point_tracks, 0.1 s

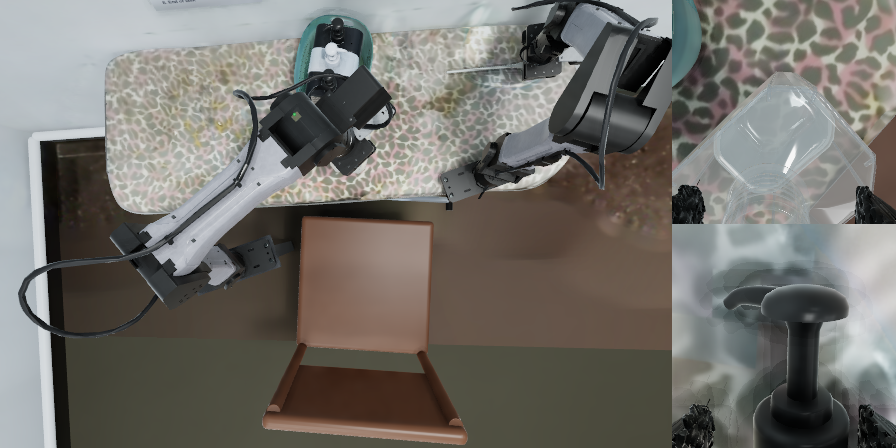R 441 -367 810, 22 -16 96, 7 99 15, 54. L 24 -148 651, 24 -17 96, 66 75 -4, 55. Camera 849, -6 0 -100
0: (549.5, 44.7, 0.695)
1: (531.1, 44.2, 0.805)
2: (530.7, 78.7, 0.816)
10: (332.8, 138.2, 0.537)
11: (362.9, 157.8, 0.650)
12: (335.4, 127.1, 0.653)

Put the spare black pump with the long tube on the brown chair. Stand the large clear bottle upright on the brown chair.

0: (549.5, 44.9, 0.695)
1: (530.4, 45.9, 0.806)
2: (530.2, 79.8, 0.816)
10: (332.8, 138.2, 0.537)
11: (362.8, 157.7, 0.650)
12: (335.5, 127.2, 0.653)
